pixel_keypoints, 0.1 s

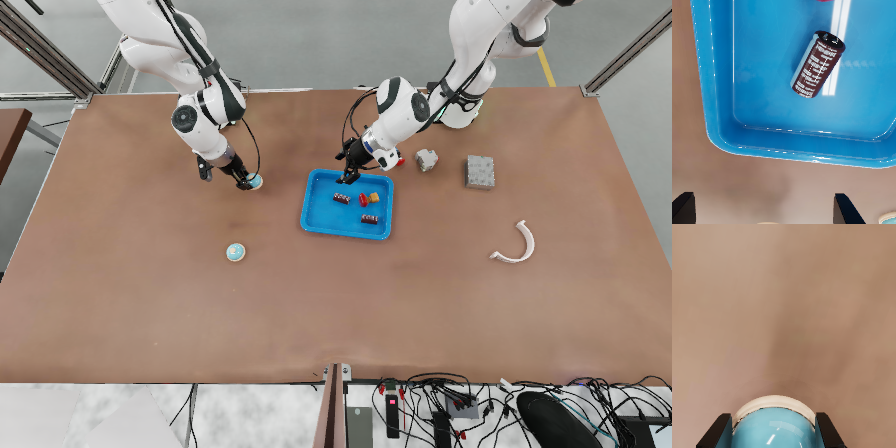R -334 -163 985, 13 29 95, -33 -89 32, 55. L 6 -184 897, -56 28 78, 2 95 -32, 88. Camera 948, -1 -33 -94

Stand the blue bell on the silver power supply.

R417401463433434473431422460 L525394498503440497502400498
